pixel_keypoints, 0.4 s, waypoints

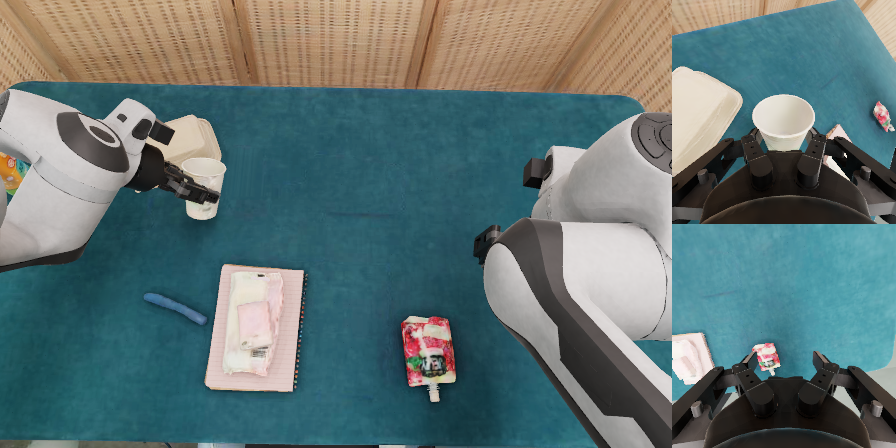R 253 59 668, -2 37 93, 98 18 -5, 85. L -238 -64 847, 51 20 83, 71 45 -54, 64. Camera 865, 1 -37 -93

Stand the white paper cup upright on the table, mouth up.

R719519501643553500719573501 L289448502364490487351444484
